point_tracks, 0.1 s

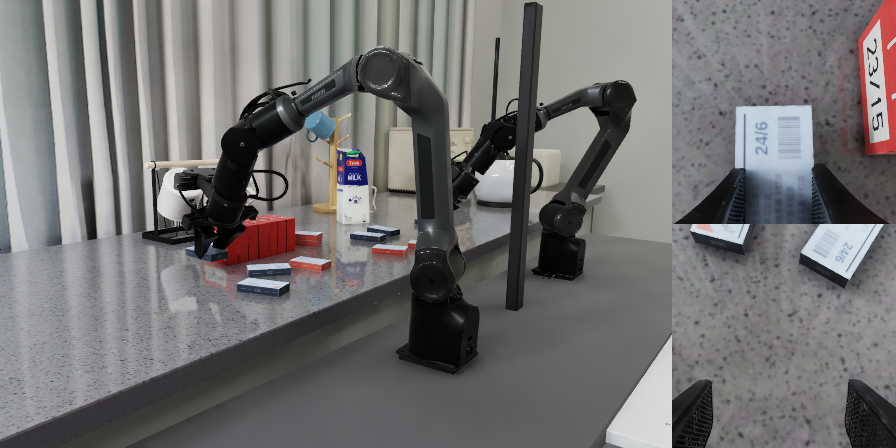R 228 -20 1288, -59 76 27, 23 -17 96, 59. L -224 42 982, -41 77 49, 66 -13 74, 32. Camera 261, 1 -98 -17
0: (468.5, 174.4, 1.255)
1: (433.7, 218.0, 1.250)
2: (435.6, 212.6, 1.326)
10: (230.3, 193.8, 0.923)
11: (220.9, 245.6, 1.002)
12: (196.6, 250.3, 0.963)

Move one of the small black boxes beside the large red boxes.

0: (469.8, 174.8, 1.240)
1: (434.4, 218.8, 1.235)
2: (436.6, 213.3, 1.312)
10: (231.0, 198.8, 0.925)
11: (220.0, 250.4, 1.001)
12: (199.1, 254.7, 0.968)
